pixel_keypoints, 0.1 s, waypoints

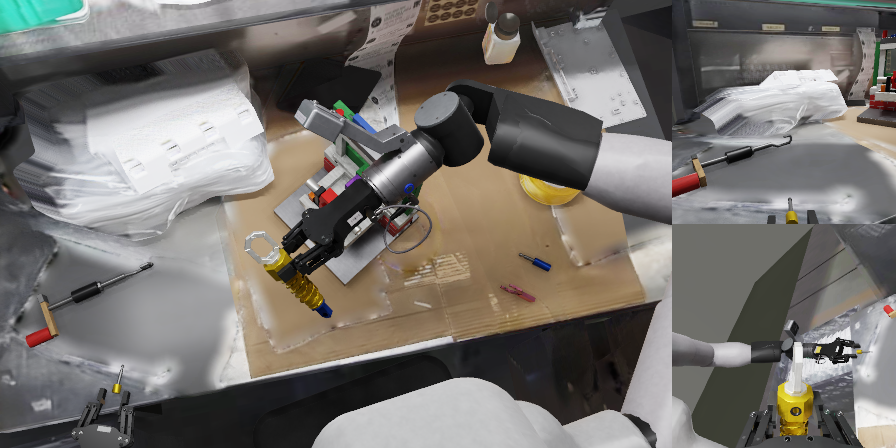R -61 47 823, -76 65 2, -32 -40 86, 32. L -346 272 1053, 13 -90 41, 99 13 -4, 31. Camera 1099, 0 -30 -95

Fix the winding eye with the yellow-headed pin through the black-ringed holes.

R525463500452564518448553484 L259866503295756503266749503
